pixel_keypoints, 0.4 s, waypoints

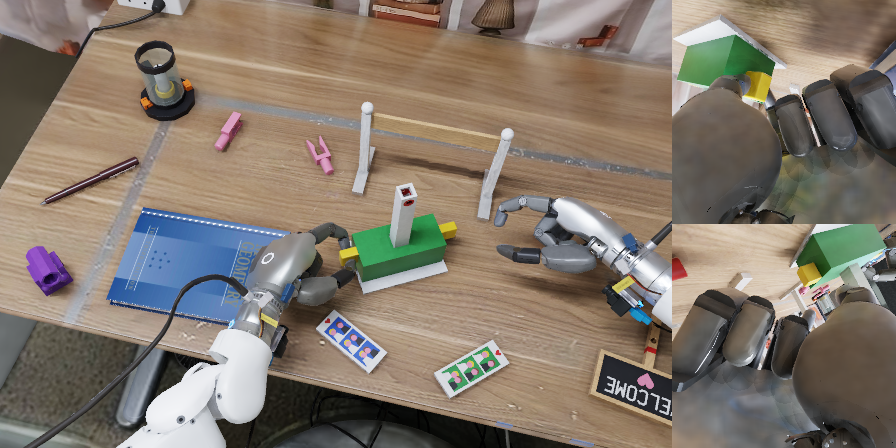R 233 17 929, -85 24 47, -5 85 -52, 30, tips -44 -144 235, -41 -181 234, -11 -138 135, 9 -142 131, 21 -151 119. L 19 47 972, 71 8 70, -36 -81 46, 14, tips -49 159 225, -48 181 225, -18 148 133, 0 151 127, 13 162 117. Camera 903, 0 -52 -86

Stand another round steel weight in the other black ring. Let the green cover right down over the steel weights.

R760483490670489492673540489m500500500 L446539490503525495514567488t497495502i498504502m500500500l500500500
